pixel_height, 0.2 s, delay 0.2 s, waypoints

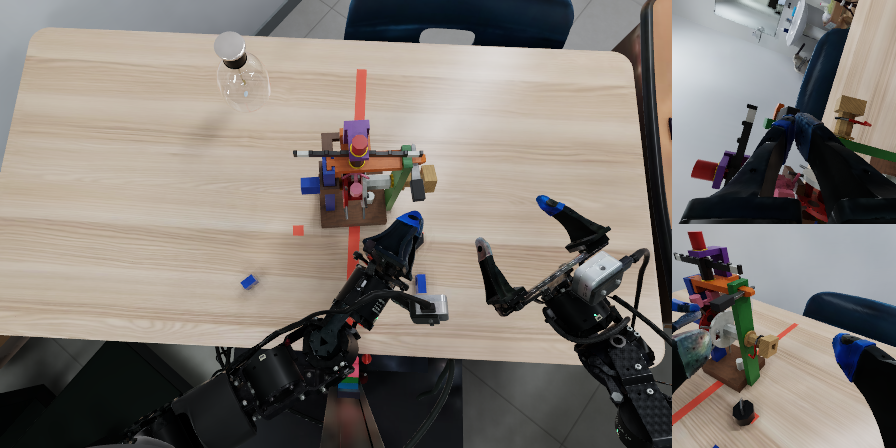R 224 532 121, -54 0 84, 84 1 54, 92. L 106 546 129, 56 1 83, 26 95 -19, 0. Camera 762, 0 98 22, 100 0 0

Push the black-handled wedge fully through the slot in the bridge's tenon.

R513221231500500500501 L414206214500500500500
